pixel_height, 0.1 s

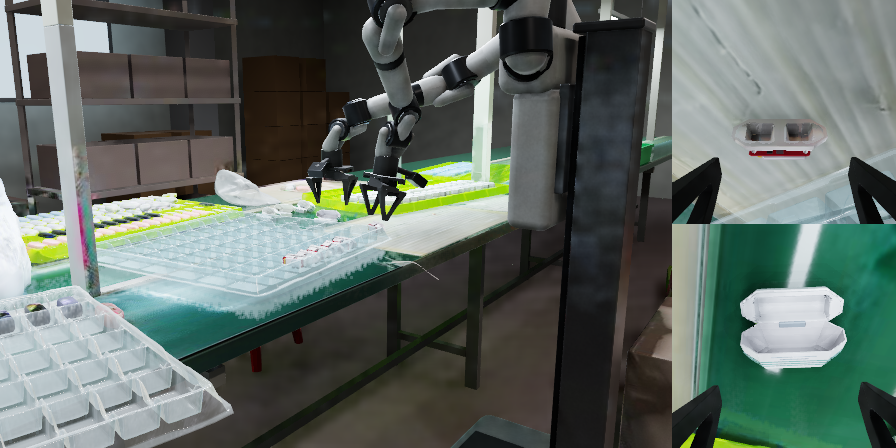R -13 259 1573, 0 100 -1, -92 0 39, 79. L 98 260 1381, -16 99 -6, 38 0 -92, 75. Camera 304, 0 20 98, 100 1 0

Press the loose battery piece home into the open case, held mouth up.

R332200046501499501501 L378213045500500500501
